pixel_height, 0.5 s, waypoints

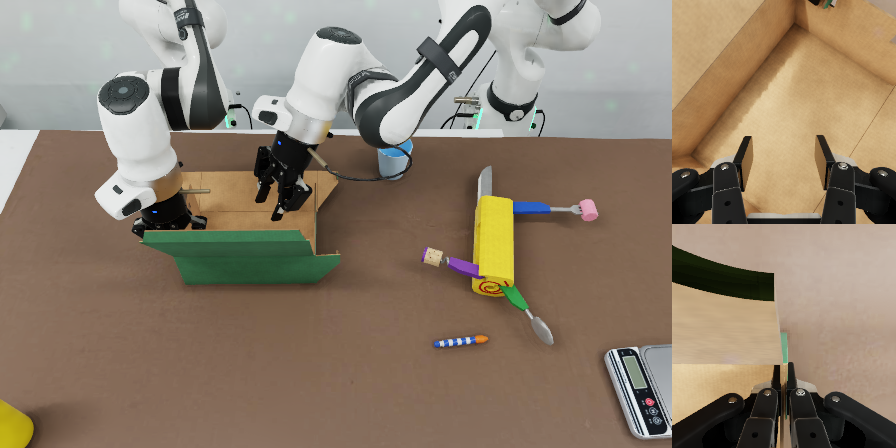R -288 815 535, 1 99 -12, -100 1 -2, 6. L -124 777 612, -39 87 -30, -59 1 80, 52. Camera 896, 0 81 59, 100 0 0

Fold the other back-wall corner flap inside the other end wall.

R180252080500500500494 L295215141501490477526
